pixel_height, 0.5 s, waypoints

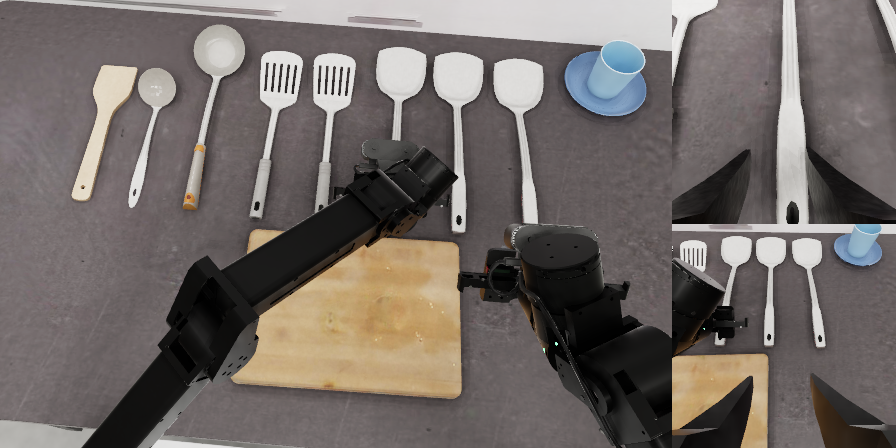R 228 614 251, 6 68 73, 100 0 -8, 42. L 99 815 449, 4 78 63, 99 3 -10, 40. Camera 854, 2 90 43, 100 -2 0

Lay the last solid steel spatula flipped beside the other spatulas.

R523256240500500500500 L267174132508499497501
